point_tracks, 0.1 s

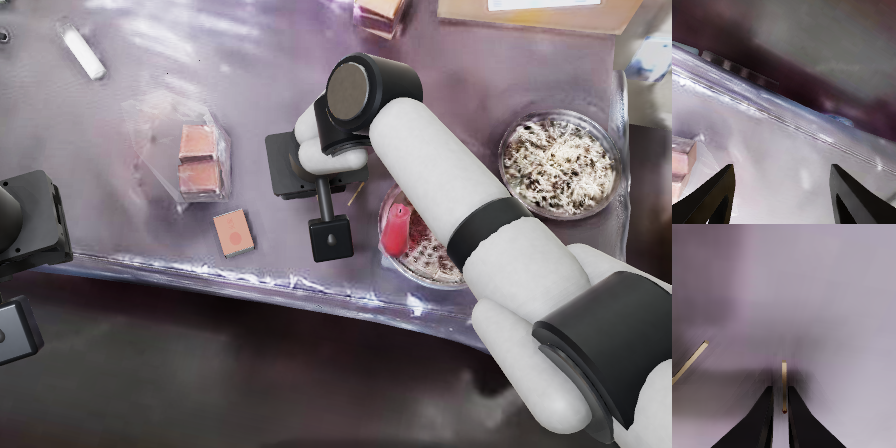R -23 -54 795, -3 18 98, -98 16 -6, 8. L -266 31 594, 0 35 94, -95 30 -11, 51. Camera 739, 0 -35 -94
0: (317.0, 149.2, 0.677)
1: (328.3, 176.8, 0.795)
2: (304.9, 180.5, 0.794)
10: (-35.5, 210.0, 0.481)
11: (-5.3, 272.1, 0.590)
12: (74.9, 247.3, 0.598)

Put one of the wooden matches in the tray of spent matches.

0: (317.1, 149.3, 0.677)
1: (325.3, 177.2, 0.795)
2: (308.6, 179.9, 0.794)
10: (-35.5, 210.2, 0.481)
11: (-5.3, 272.3, 0.590)
12: (74.9, 247.4, 0.598)
